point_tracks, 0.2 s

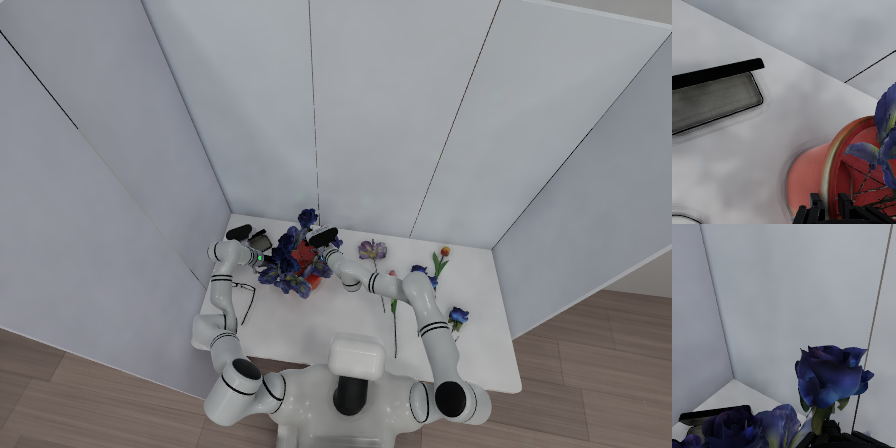R -93 28 1286, -42 -39 82, 89 -37 28, 1. L -224 144 1325, 32 19 93, 92 -29 -26, 21. Camera 1361, 1 -53 -85
0: (323.4, 246.3, 1.187)
1: (307.8, 232.9, 1.283)
2: (313.0, 230.7, 1.289)
10: (259.5, 259.4, 1.213)
11: (281.0, 261.2, 1.319)
12: (271.3, 264.1, 1.330)

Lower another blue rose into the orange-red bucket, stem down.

0: (324.6, 250.8, 1.200)
1: (309.5, 238.3, 1.298)
2: (314.4, 236.2, 1.303)
10: (259.5, 259.4, 1.213)
11: (278.5, 261.9, 1.322)
12: (273.8, 263.3, 1.327)
